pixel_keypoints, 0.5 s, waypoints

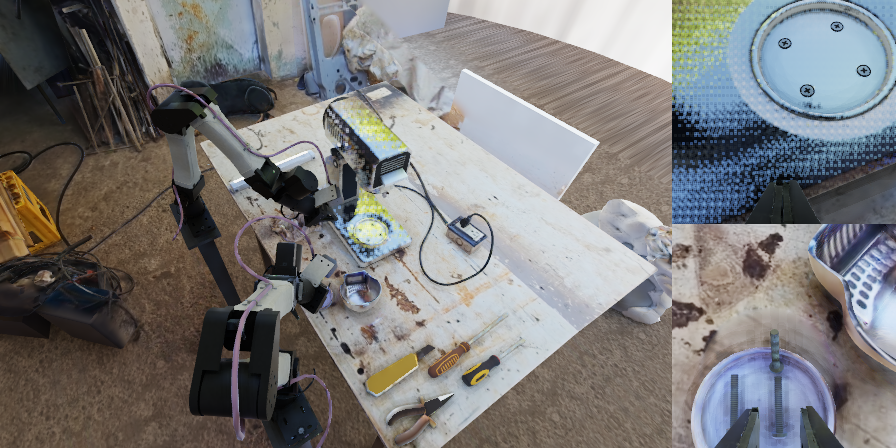R -42 174 892, 38 19 90, 79 44 -43, 16. L -7 -19 1021, 74 34 58, 14 77 -63, 0. Camera 841, 0 -65 -76

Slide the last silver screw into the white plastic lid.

R462595499482589497490598501
